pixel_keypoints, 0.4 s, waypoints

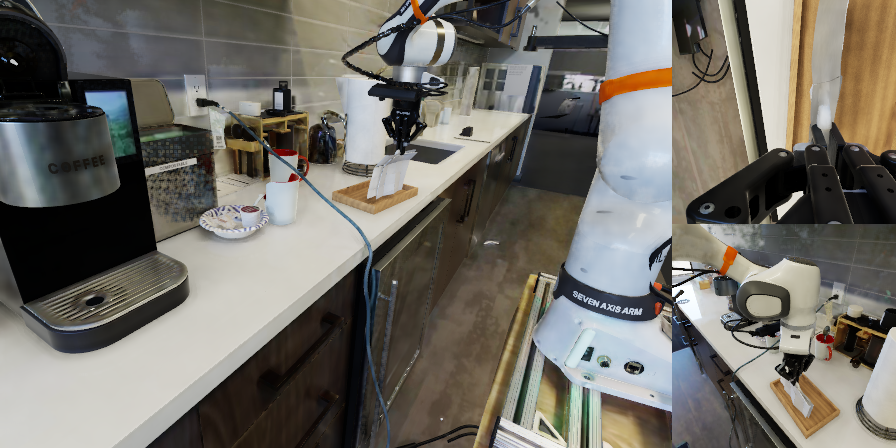R 182 -208 1035, -5 91 41, -78 -29 56, 9. Camera 375, 6 -91 -41

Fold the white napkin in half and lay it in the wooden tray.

R552340536551404537546402532
